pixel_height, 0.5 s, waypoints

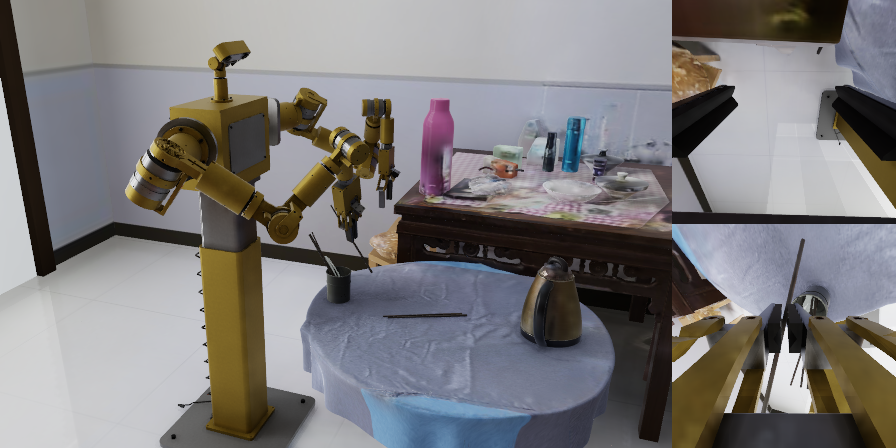R 49 681 1764, 10 90 42, -60 39 -70, 5. L 191 738 2237, 1 100 0, -33 0 -94, 91. Camera 920, 0 34 94, 100 0 0

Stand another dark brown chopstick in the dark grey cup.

R329225256522507535495 L385205182500500500500
